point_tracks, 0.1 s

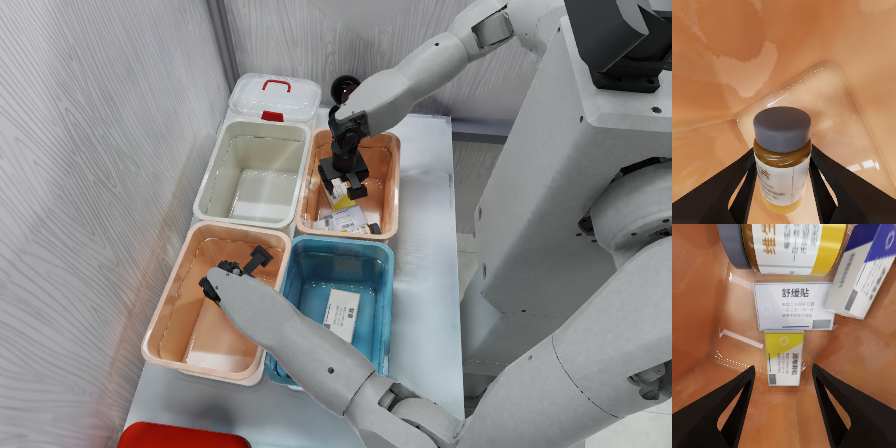R 18 -96 1203, -1 55 83, -94 28 -19, 68. L -224 152 1068, -7 22 97, 75 66 -9, 53. Camera 1030, 0 -55 -84
0: (343.8, 155.4, 1.103)
1: (358.8, 182.4, 1.211)
2: (326.7, 191.5, 1.194)
10: (230.2, 285.9, 0.951)
11: (249.7, 301.1, 1.064)
12: (226.7, 279.8, 1.071)

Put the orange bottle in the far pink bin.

0: (343.7, 158.3, 1.112)
1: (358.9, 184.8, 1.220)
2: (326.4, 193.9, 1.203)
10: (230.3, 286.0, 0.955)
11: (248.9, 300.3, 1.069)
12: (228.3, 280.9, 1.075)
